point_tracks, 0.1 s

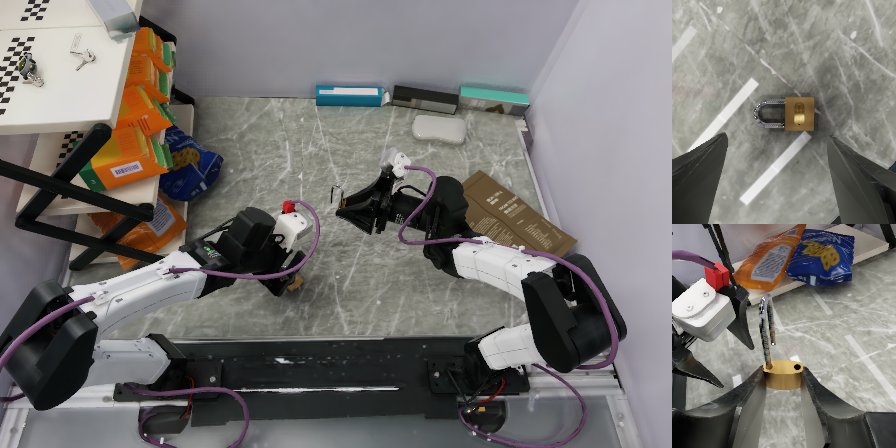R 20 -35 885, -95 -28 15, 31 -72 62, 29. L -116 84 953, 46 -2 89, 69 64 -35, 80. Camera 943, 4 -51 -86
0: (406.1, 223.2, 0.867)
1: (342.5, 214.8, 0.869)
2: (350.0, 197.2, 0.900)
10: (243.7, 270.3, 0.846)
11: (296.1, 280.4, 0.936)
12: (265.4, 248.5, 0.970)

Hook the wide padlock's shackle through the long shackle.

0: (405.4, 226.9, 0.863)
1: (343.8, 212.6, 0.872)
2: (345.8, 210.3, 0.891)
10: (244.0, 269.6, 0.845)
11: (296.6, 279.4, 0.934)
12: (265.8, 247.6, 0.969)
